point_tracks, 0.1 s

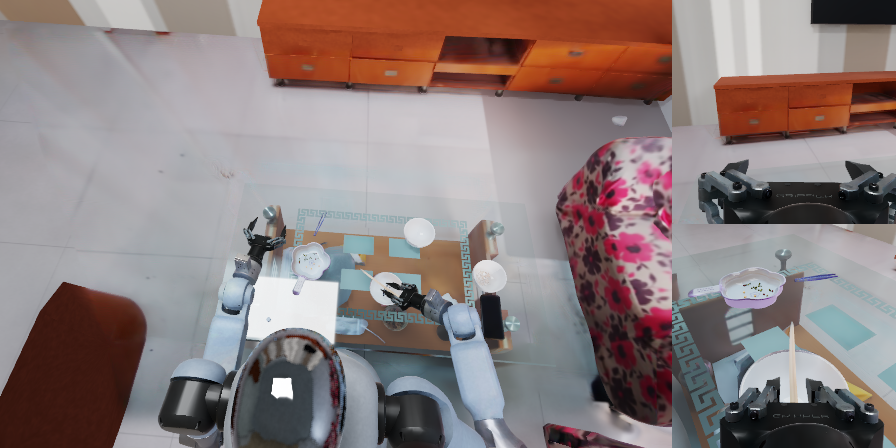R 175 225 1184, -64 -18 75, 61 -71 35, 28. L -225 -12 1173, 24 -75 62, 97 24 -8, 103. Camera 1226, 2 -43 -90
0: (412.8, 299.2, 1.094)
1: (381.5, 292.7, 1.176)
2: (389.2, 282.1, 1.193)
10: (259.1, 247.5, 1.098)
11: (288.9, 224.7, 1.168)
12: (255.4, 216.4, 1.178)

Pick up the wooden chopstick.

0: (412.1, 300.1, 1.102)
1: (381.6, 292.7, 1.185)
2: (388.4, 283.6, 1.200)
